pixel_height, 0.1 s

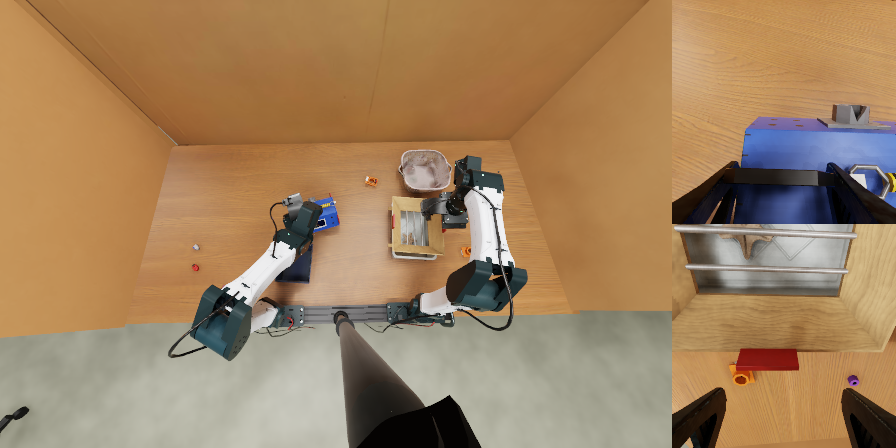R 375 716 292, 18 98 4, 4 -5 100, 72. L -134 764 325, -21 67 71, 95 -2 31, 51. Camera 896, 0 94 35, 100 0 0

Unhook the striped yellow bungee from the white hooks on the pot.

R447217180500500500501 L297213133501497503460
